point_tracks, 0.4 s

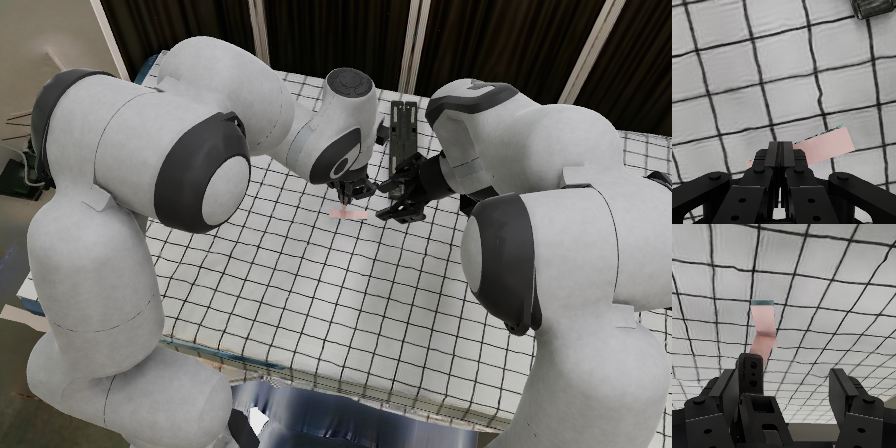R 93 -44 1127, -71 30 64, -10 85 -51, 52. L 20 -55 1182, 0 48 88, 89 41 -22, 1. Camera 1087, 0 -50 -86
0: (437.4, 178.0, 1.050)
1: (386.5, 184.9, 1.145)
2: (384.4, 216.6, 1.108)
10: (347.2, 161.4, 1.076)
11: (350.8, 198.3, 1.179)
12: (341.2, 194.0, 1.184)

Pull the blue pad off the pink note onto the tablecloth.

0: (431.5, 178.7, 1.061)
1: (381.7, 184.5, 1.156)
2: (379.2, 216.3, 1.120)
10: (344.4, 153.6, 1.048)
11: (348.1, 193.8, 1.149)
12: (338.9, 189.6, 1.153)
